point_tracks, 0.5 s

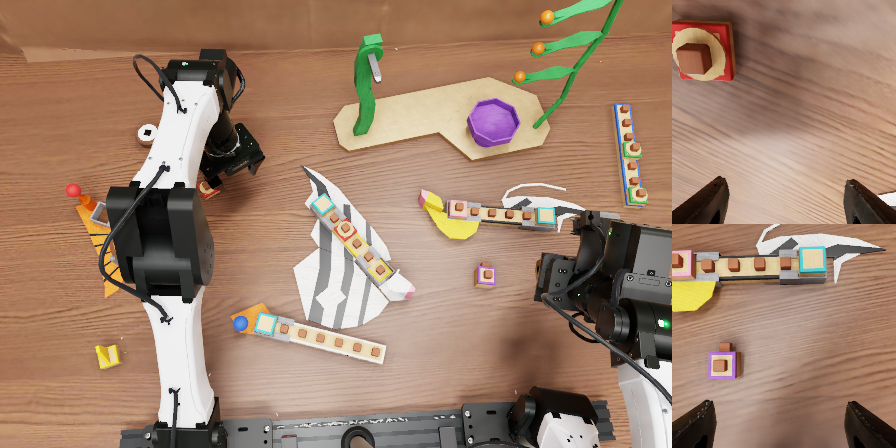R 332 68 732, 6 -16 98, 99 11 -5, 63. L -178 -83 898, 6 46 89, 82 -53 22, 57. Camera 888, 0 -34 -94
0: (600.2, 295.3, 0.614)
1: (534.0, 267.3, 0.734)
2: (591.5, 273.8, 0.730)
10: (218.9, 136.8, 0.792)
11: (255.0, 167.0, 0.906)
12: (218.2, 189.0, 0.889)

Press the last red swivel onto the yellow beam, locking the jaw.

0: (600.4, 295.3, 0.613)
1: (533.8, 267.3, 0.733)
2: (591.6, 273.7, 0.730)
10: (182.6, 134.7, 0.778)
11: (221.3, 160.0, 0.897)
12: (184.0, 181.6, 0.883)
